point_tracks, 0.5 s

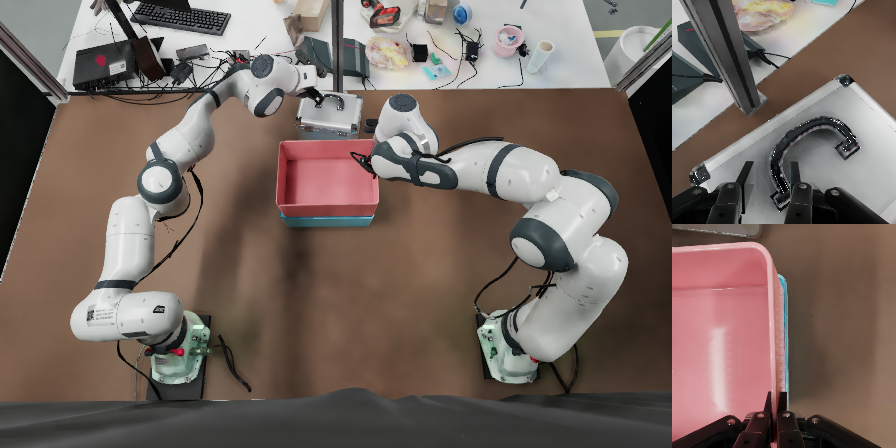R 131 -161 1265, -10 40 91, 100 3 9, 4. L -64 -460 1385, 40 -7 91, 71 66 -26, 33. Camera 1315, -1 -37 -93
0: (383.6, 154.3, 1.156)
1: (372.2, 174.6, 1.264)
2: (379.6, 175.0, 1.267)
10: (302.1, 87.3, 1.276)
11: (323.4, 100.0, 1.378)
12: (313.1, 91.5, 1.392)

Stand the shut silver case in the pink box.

0: (381.4, 157.0, 1.178)
1: (370.5, 176.7, 1.286)
2: (376.4, 177.0, 1.288)
10: (304.7, 90.0, 1.300)
11: (326.2, 102.1, 1.401)
12: (316.1, 93.8, 1.415)
